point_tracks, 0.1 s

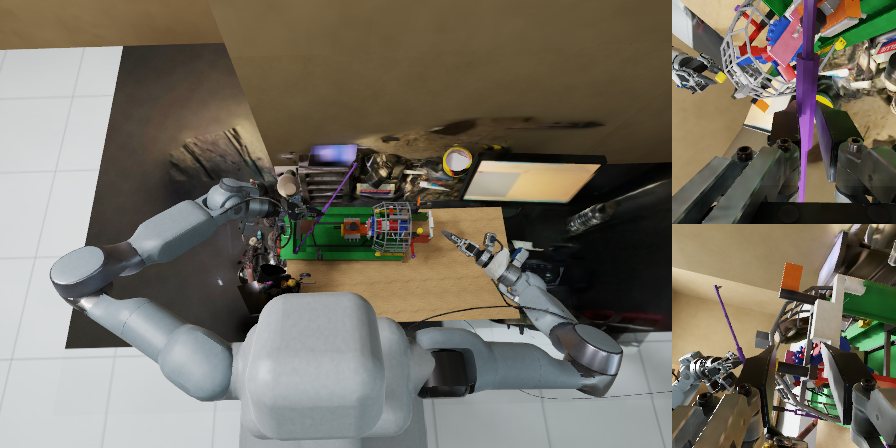R 351 29 1159, -80 -56 23, 21 9 97, 31. L -47 -34 1118, 83 9 55, -43 -53 73, 11. Camera 1460, -1 -29 -96
0: (478.0, 254.5, 1.132)
1: (445.7, 232.4, 1.134)
2: (444.4, 233.4, 1.184)
10: (285.8, 208.7, 1.051)
11: (318.8, 210.4, 1.129)
12: (322.8, 215.5, 1.106)

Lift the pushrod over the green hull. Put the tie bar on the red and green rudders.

0: (480.7, 249.7, 1.102)
1: (444.1, 232.6, 1.105)
2: (445.3, 229.3, 1.153)
10: (285.8, 208.6, 1.051)
11: (319.5, 211.3, 1.125)
12: (322.0, 214.6, 1.110)
